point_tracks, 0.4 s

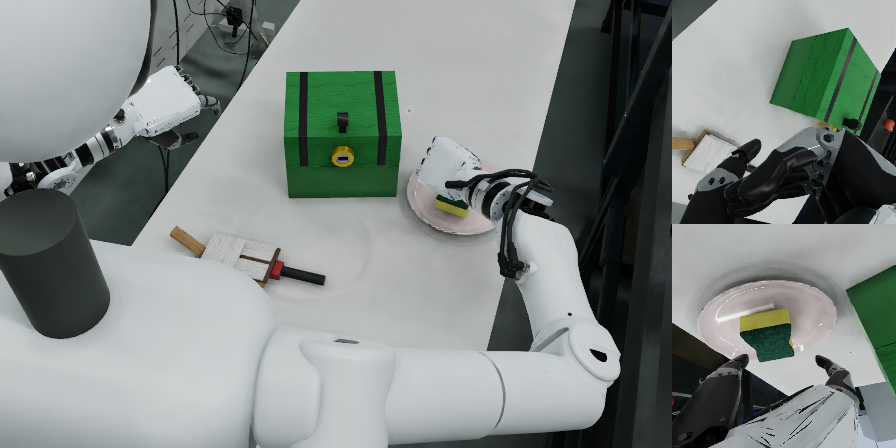R 188 -70 1172, 26 1 97, -83 -50 23, 69, tips 10 86 190, 10 179 202, -6 116 148, -24 121 145, -43 126 152. L -197 -150 1057, 51 24 82, 71 -66 -25, 39, tips 36 99 188, 39 169 198, 43 120 148, 60 122 142, 74 130 132. Camera 938, 0 -63 -77
0: (440.3, 176.6, 1.056)
1: (472.1, 195.1, 1.162)
2: (425.8, 169.1, 1.182)
3: (0.010, 0.086, 0.190)
4: (0.010, 0.179, 0.202)
5: (-0.006, 0.116, 0.148)
6: (-0.024, 0.121, 0.145)
7: (-0.043, 0.126, 0.152)
10: (146.7, 92.4, 0.958)
11: (218.4, 110.3, 1.049)
12: (192.2, 137.8, 1.064)
13: (0.036, 0.099, 0.188)
14: (0.039, 0.169, 0.198)
15: (0.043, 0.120, 0.148)
16: (0.060, 0.122, 0.142)
17: (0.074, 0.130, 0.132)

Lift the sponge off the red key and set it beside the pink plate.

0: (445.6, 173.2, 1.064)
1: (479.0, 187.0, 1.168)
2: (432.7, 166.7, 1.189)
10: (146.8, 92.5, 0.958)
11: (219.8, 109.0, 1.049)
12: (191.0, 139.3, 1.065)
13: (0.036, 0.100, 0.188)
14: (0.039, 0.168, 0.198)
